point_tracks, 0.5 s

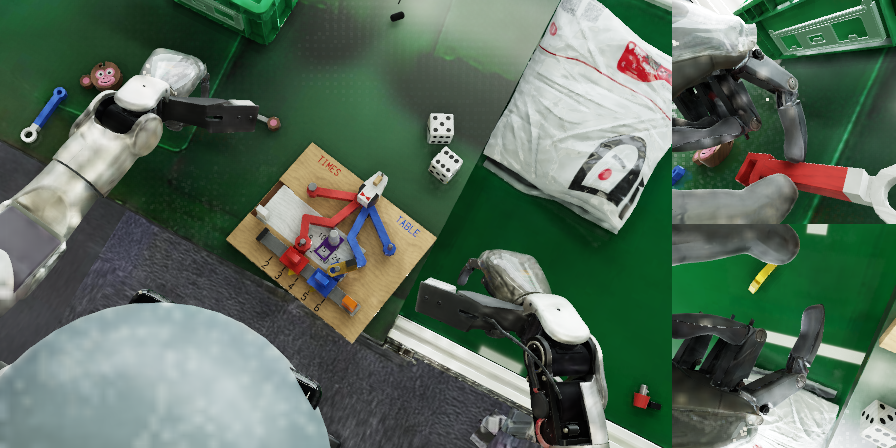R 191 106 1060, -32 35 88, 0 -93 37, 30, tips 93 98 104, 39 142 134, 15 103 70, -4 109 76, -20 104 68. L -224 -201 1194, 2 27 96, -21 94 -26, 9, tips 90 -113 94, 40 -130 128, 15 -102 70, -3 -112 70, -17 -107 70. Camera 1157, 0 -27 -96
0: (506.6, 272.0, 0.954)
1: (464.9, 311.4, 1.051)
2: (462.6, 279.2, 1.069)
3: (0.093, 0.098, 0.104)
4: (0.039, 0.142, 0.134)
5: (0.015, 0.103, 0.070)
6: (-0.004, 0.109, 0.076)
7: (-0.020, 0.104, 0.068)
10: (187.5, 70.2, 1.078)
11: (200.9, 112.4, 1.190)
12: (205.4, 96.9, 1.197)
13: (0.090, -0.113, 0.094)
14: (0.040, -0.130, 0.128)
15: (0.015, -0.102, 0.070)
16: (-0.003, -0.112, 0.070)
17: (-0.017, -0.107, 0.070)

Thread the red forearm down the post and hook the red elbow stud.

0: (463.1, 239.9, 0.986)
1: (424.3, 277.4, 1.084)
2: (421.7, 247.6, 1.099)
10: (215.0, 89.6, 1.060)
11: (225.1, 127.8, 1.173)
12: (231.0, 117.8, 1.178)
